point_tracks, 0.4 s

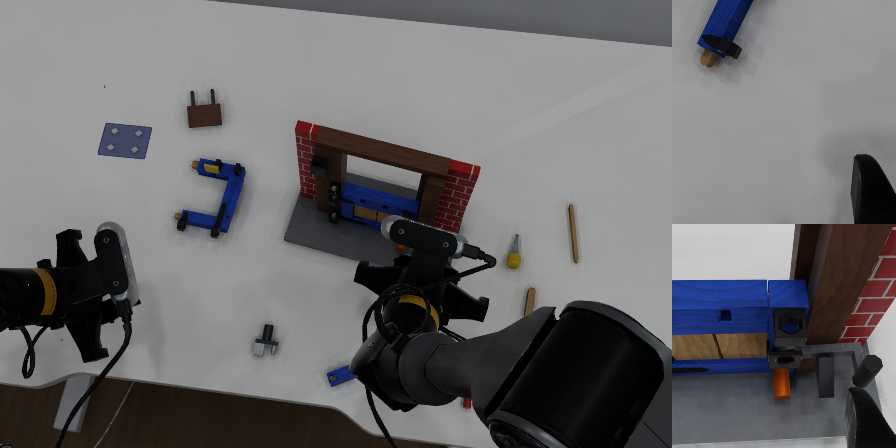R 110 43 849, 26 -40 88, 95 29 -15, 19. L -248 81 859, 39 6 92, 27 94 -18, 19. Camera 886, 0 -40 -92
0: (413.0, 312.8, 0.744)
1: (414.5, 255.8, 0.852)
2: (446.7, 265.6, 0.846)
10: (48.1, 296.1, 0.749)
11: (129.0, 309.3, 0.855)
12: (121.6, 277.4, 0.862)

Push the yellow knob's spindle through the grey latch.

0: (430.2, 315.2, 0.742)
1: (427.3, 260.3, 0.853)
2: (460.0, 269.8, 0.847)
10: (48.2, 296.3, 0.749)
11: (129.1, 309.5, 0.855)
12: (121.8, 277.5, 0.862)
